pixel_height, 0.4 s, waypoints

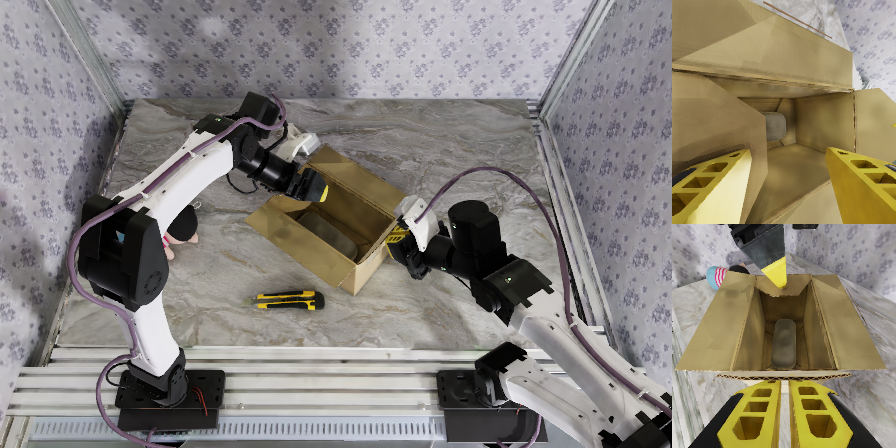R 102 719 390, -68 50 54, 62 1 78, 4. L -48 738 500, 67 74 0, 63 -58 -52, 60. Camera 923, 0 86 51, 100 0 0

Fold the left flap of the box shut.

R392238207501500500499 L310197175499499503501
